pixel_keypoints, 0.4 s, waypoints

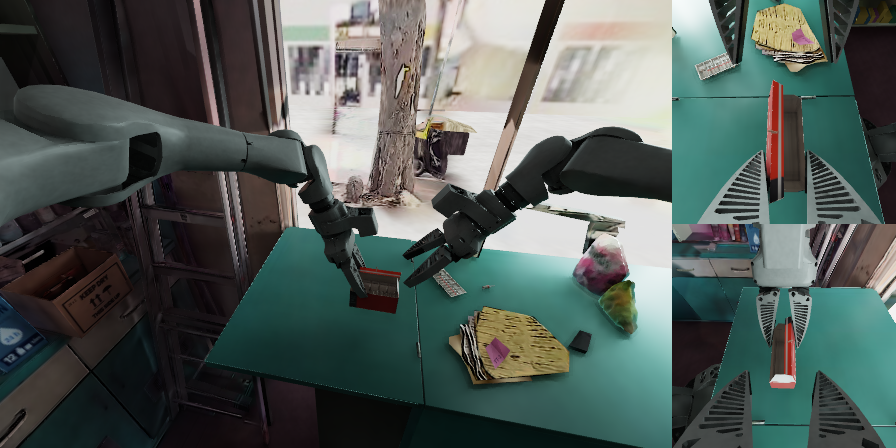R 173 102 636, -60 61 52, 18 -53 83, 85. L 70 154 693, 40 81 43, -19 53 -82, 51. Base. Camera 644, 0 -84 -54

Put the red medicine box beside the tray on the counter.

R588547565550611562552563561 L509536500526604505529577496
